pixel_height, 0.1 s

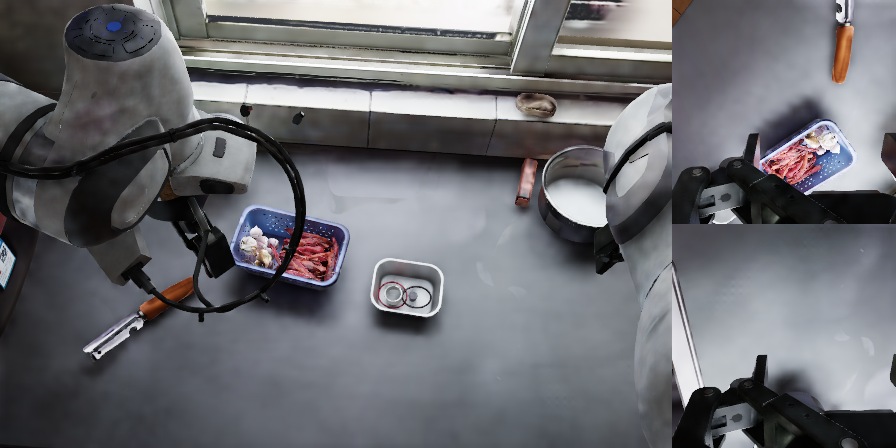R 352 766 356, -14 99 2, -98 -14 16, 88. L -164 730 380, 0 100 0, -63 0 78, 88. Camera 966, 0 87 49, 100 0 0

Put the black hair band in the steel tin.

done
